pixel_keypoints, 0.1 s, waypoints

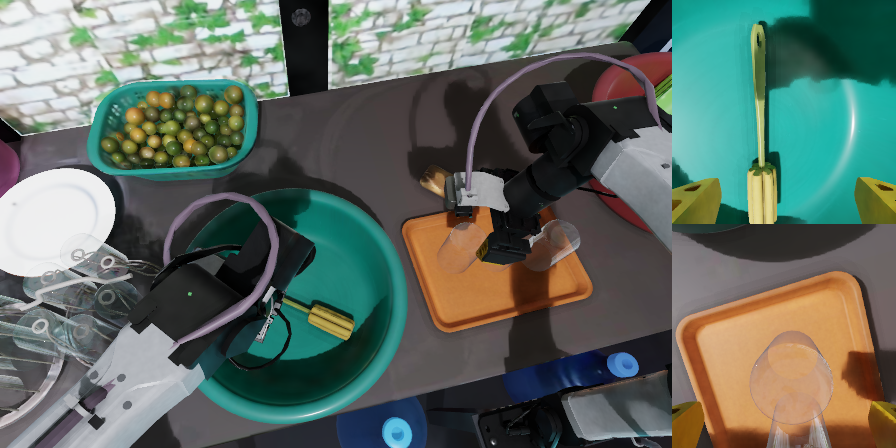R 227 4 601, -32 44 84, 3 -88 47, 84. L -106 94 558, -6 3 100, 37 -93 5, 67. Camera 700, 0 -43 -90

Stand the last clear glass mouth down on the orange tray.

R710430453652538464643444464 L407603400439529416416621429
